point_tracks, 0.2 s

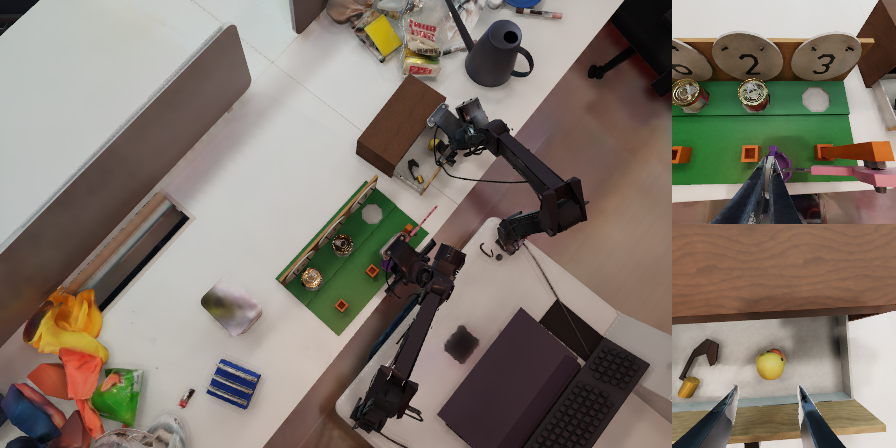R 297 -227 1512, -33 -5 94, 64 -75 18, 48. L 141 82 1374, -50 -30 81, 68 -71 16, 4. Camera 1498, 0 -24 -97
0: (468.1, 137.3, 1.399)
1: (436.5, 150.6, 1.506)
2: (451.3, 132.9, 1.518)
10: (422.7, 274.5, 1.277)
11: (395.6, 253.1, 1.376)
12: (389.3, 260.0, 1.372)

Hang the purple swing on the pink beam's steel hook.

0: (468.1, 137.2, 1.398)
1: (436.4, 150.7, 1.505)
2: (451.5, 132.7, 1.518)
10: (423.5, 274.6, 1.281)
11: (394.8, 253.8, 1.379)
12: (389.6, 259.6, 1.375)
